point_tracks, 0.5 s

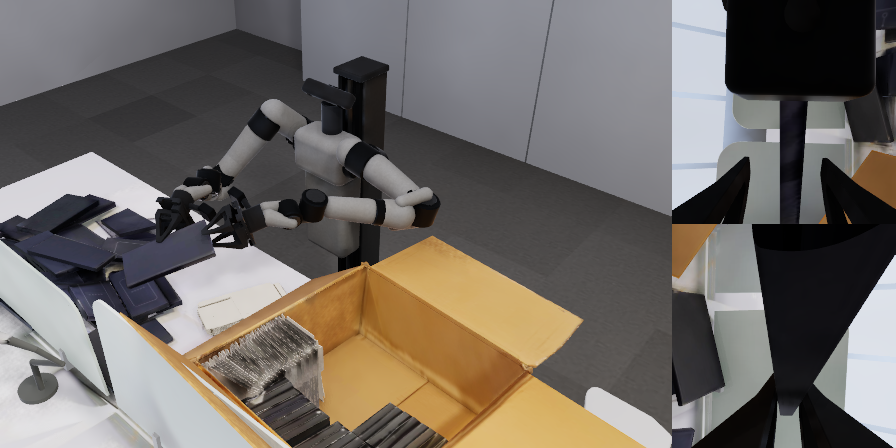R -410 39 1648, -26 78 -57, -22 -62 -75, 13. L -291 31 1617, -92 38 -4, 22 62 76, 44. Base. Camera 1263, 0 -83 -56
0: (181.8, 201.6, 1.716)
1: (164.9, 244.7, 1.660)
2: (159.2, 236.3, 1.635)
10: (258.4, 217.5, 1.622)
11: (215.1, 245.5, 1.641)
12: (205.2, 228.7, 1.592)
base: (0.000, 0.000, 0.000)

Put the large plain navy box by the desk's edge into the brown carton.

0: (181.8, 201.6, 1.716)
1: (164.5, 244.2, 1.658)
2: (159.6, 236.9, 1.637)
10: (254.8, 219.5, 1.623)
11: (212.0, 247.8, 1.644)
12: (201.6, 231.3, 1.595)
